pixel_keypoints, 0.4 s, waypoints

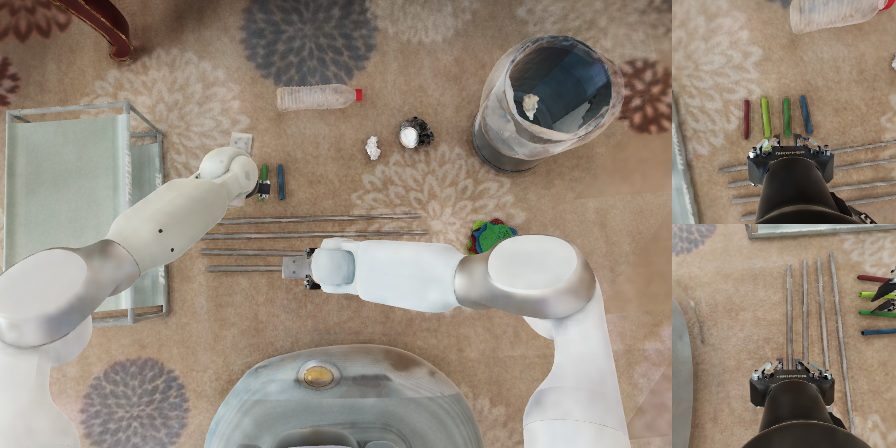R -76 114 1029, -27 14 95, -1 -99 14, 21. L -195 -78 1043, -1 4 100, 100 10 0, 25. Camera 1063, 1 -14 -99

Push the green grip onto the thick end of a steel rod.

R481563516471576515470556514 L415445518432455516417452516
